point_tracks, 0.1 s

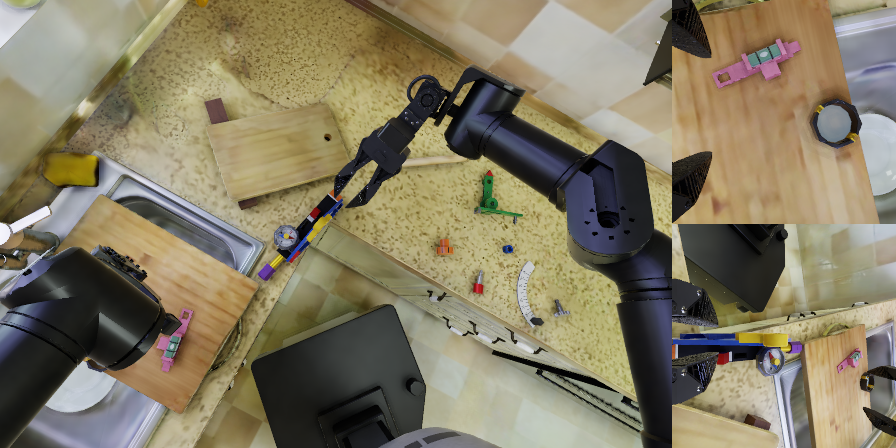R 16 -52 713, -58 64 51, -75 -66 -1, 25. L -343 155 652, -15 34 93, -76 -64 11, 89. Camera 799, 14 -19 -97
0: (380.6, 156.5, 0.652)
1: (351.8, 206.2, 0.713)
2: (335.6, 191.8, 0.713)
10: (131.1, 296.1, 0.540)
11: (136.7, 286.2, 0.658)
12: (176.8, 324.0, 0.646)

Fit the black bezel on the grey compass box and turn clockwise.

0: (380.5, 156.4, 0.651)
1: (351.7, 206.3, 0.712)
2: (335.1, 191.5, 0.712)
10: (122.5, 301.7, 0.538)
11: (128.0, 292.2, 0.654)
12: (170.0, 328.8, 0.644)
